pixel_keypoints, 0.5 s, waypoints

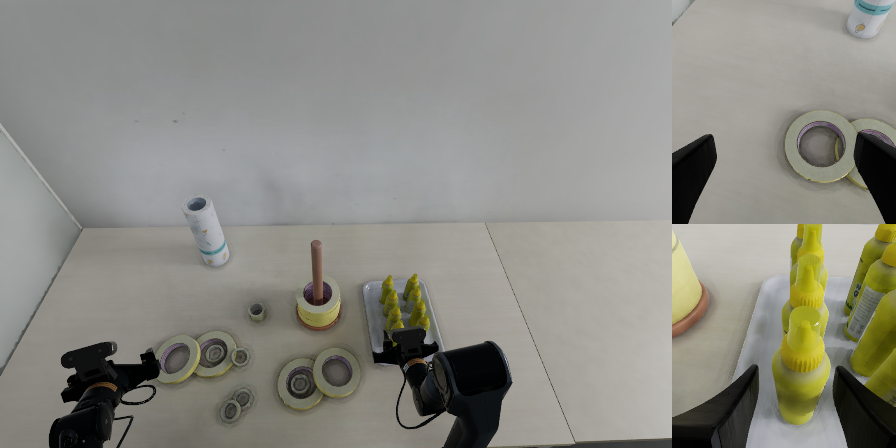R 160 292 952, -16 -33 93, 99 -11 13, 54. L -445 290 752, -30 -9 95, 94 -22 27, 99. Camera 963, 2 -66 -75

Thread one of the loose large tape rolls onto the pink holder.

R581718460552676468577670468 L271753501321692501256722500
